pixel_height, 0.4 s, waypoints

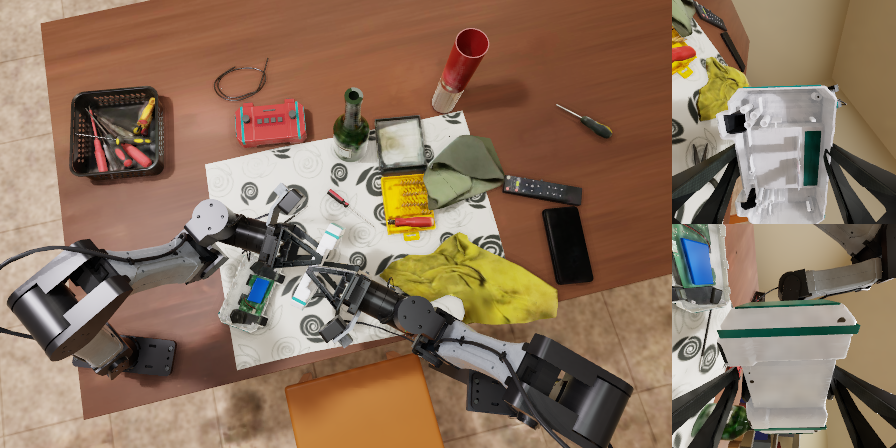R -30 775 90, -89 -1 46, -10 -97 -21, 98. L -32 767 116, 96 -2 -29, -10 -97 -24, 86. Camera 946, 0 98 22, 100 0 0

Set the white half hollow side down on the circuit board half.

R319270170501500500500 L319255178500499502494
